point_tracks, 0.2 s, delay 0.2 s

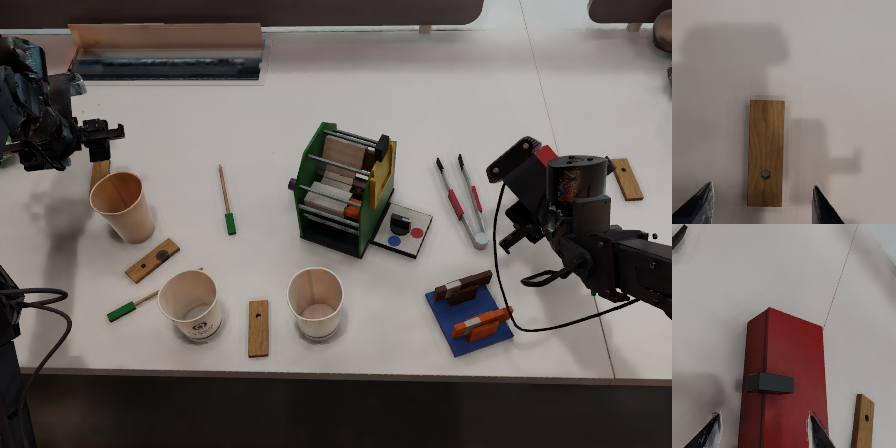R 294 -48 804, 13 -36 92, 71 -61 -34, 40. L -384 -99 866, -2 17 98, 99 -14 5, 46. Camera 711, -4 -57 -82
0: (564.2, 219.4, 0.693)
1: (526.0, 203.1, 0.814)
2: (561.7, 176.1, 0.794)
10: (46.3, 132.8, 0.748)
11: (106.0, 155.8, 0.867)
12: (62.0, 161.9, 0.864)

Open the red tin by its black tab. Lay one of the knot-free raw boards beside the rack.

0: (559.7, 211.5, 0.719)
1: (523.5, 196.6, 0.840)
2: (557.9, 170.5, 0.820)
10: (56.8, 144.3, 0.781)
11: (112.7, 164.6, 0.901)
12: (70.3, 170.1, 0.897)
